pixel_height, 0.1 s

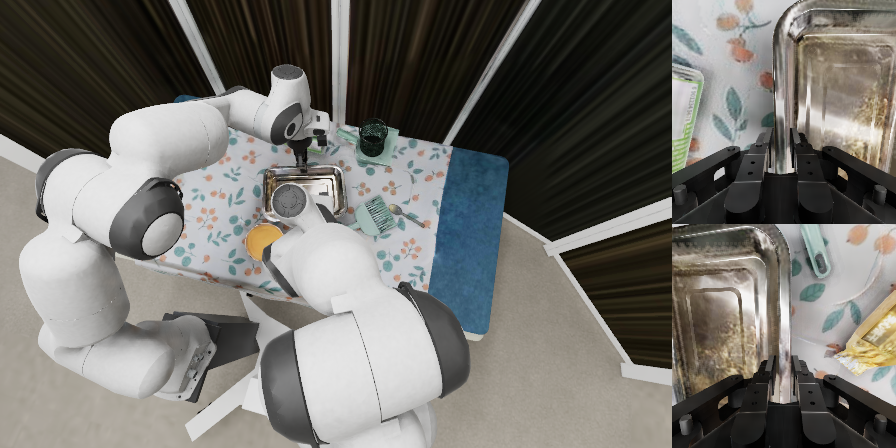R -98 933 300, -1 98 21, 5 21 -98, 15. L -103 935 470, 2 98 -22, 4 -22 -98, 15. Camera 1025, 0 96 29, 100 0 0

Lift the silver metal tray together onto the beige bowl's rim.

R300219112500501500485 L299166111500500501485
